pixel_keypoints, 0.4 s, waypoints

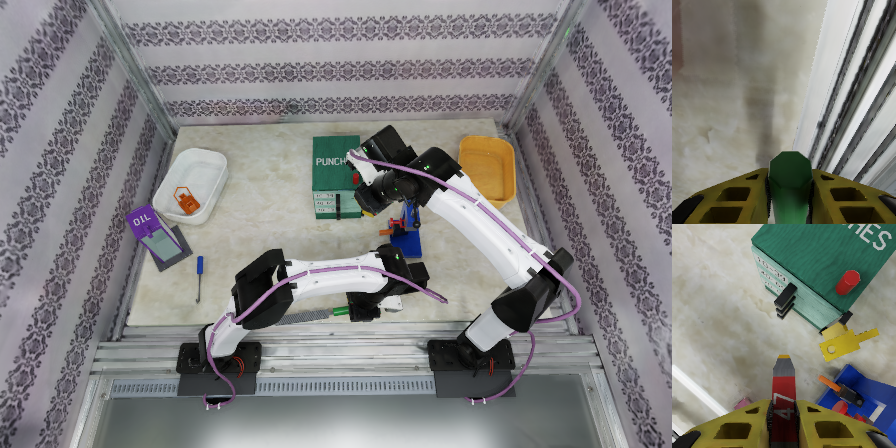R 68 -61 821, -32 9 94, 76 -57 31, 12. L 42 204 895, -27 48 83, 14 88 -46, 19. Camera 957, -2 -49 -87

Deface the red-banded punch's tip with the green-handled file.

R555445500527463502534455498 L497589462494620478489611464
